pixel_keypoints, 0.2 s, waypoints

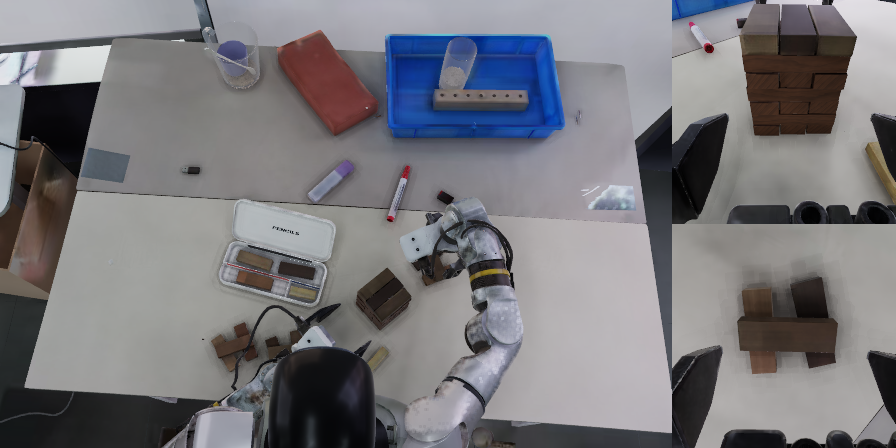R 196 58 1081, -8 41 91, -32 -87 36, 81. L 28 185 1032, 76 -50 42, 63 71 -31, 81. Camera 1086, 0 -37 -93

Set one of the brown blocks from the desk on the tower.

R617519525611590522591521523 L471702515540676516504613515
